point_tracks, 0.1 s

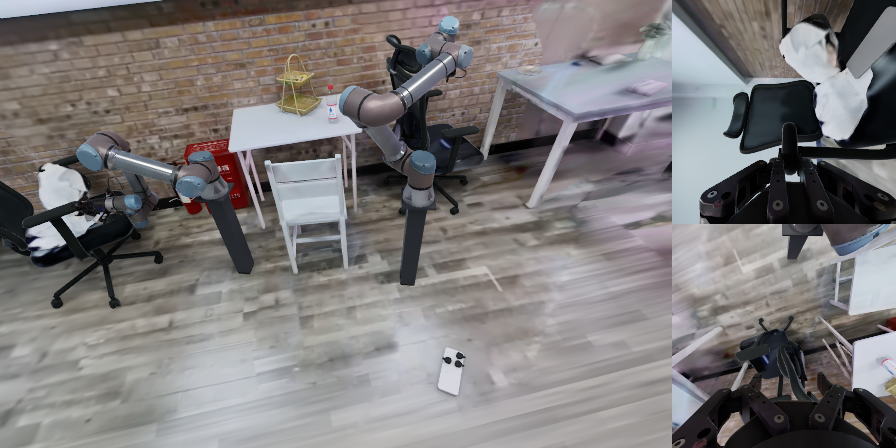R 489 -695 1552, 14 29 95, -99 -4 15, 88. L -1335 -83 1638, -99 10 -1, 7 73 68, 19. Camera 1671, -7 -73 -68
0: (440.9, 62.1, 1.438)
1: (448.1, 80.8, 1.543)
2: (425.2, 81.5, 1.560)
10: (99.3, 205.5, 1.639)
11: (78.3, 210.7, 1.651)
12: (73.6, 205.0, 1.625)

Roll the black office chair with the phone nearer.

10: (99.8, 205.8, 1.637)
11: (77.6, 209.7, 1.643)
12: (75.1, 206.7, 1.629)
